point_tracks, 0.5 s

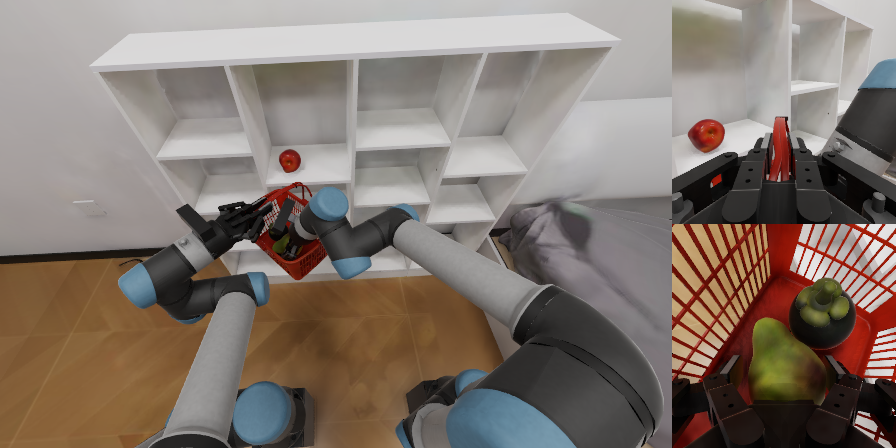R -137 61 803, -44 36 82, 26 -82 51, 70. L -172 -41 638, 67 -56 48, 74 51 -44, 15. Camera 1252, -3 -62 -78
0: (303.6, 230.7, 0.704)
1: (284.2, 258.2, 0.780)
2: (294.9, 231.9, 0.826)
10: (217.8, 236.4, 0.581)
11: (267.4, 210.2, 0.631)
12: (258.3, 203.1, 0.646)

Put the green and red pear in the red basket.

0: (312.0, 223.0, 0.656)
1: (287.4, 251.8, 0.728)
2: (299.3, 224.2, 0.775)
10: (217.8, 236.5, 0.581)
11: (265.5, 208.7, 0.634)
12: (260.2, 204.6, 0.643)
